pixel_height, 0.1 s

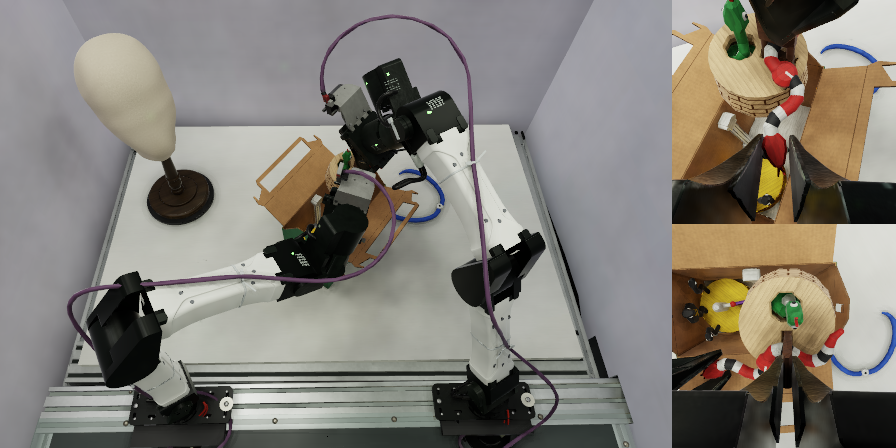R 53 660 554, -46 78 42, 61 -7 79, 7. L 28 711 484, 23 25 94, 96 12 -26, 21. Camera 952, 1 85 53, 100 -1 0

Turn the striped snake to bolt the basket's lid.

R360164288499500499493 L343196265505519498495
